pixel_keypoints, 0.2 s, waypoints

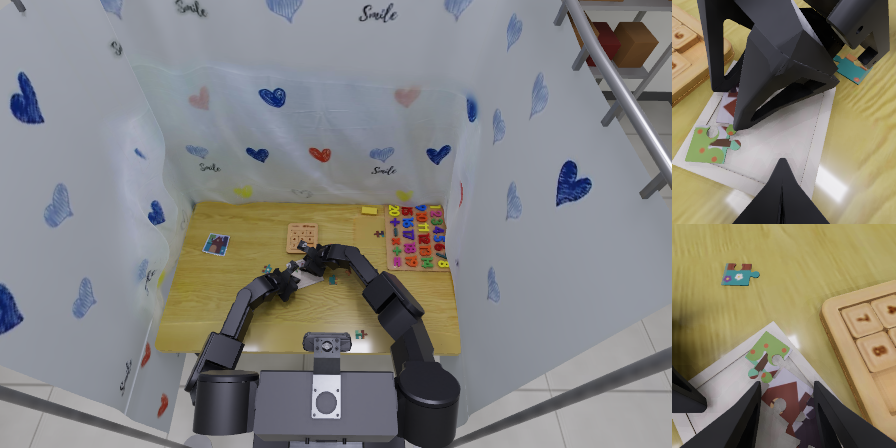R -116 146 1435, -69 23 69, 29 -78 56, 39. L -136 203 1400, 58 -2 82, 63 65 -43, 0. Camera 1288, 1 -56 -83

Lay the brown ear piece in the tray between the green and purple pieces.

R489550498466567501469551497 L438594501463590501460584501
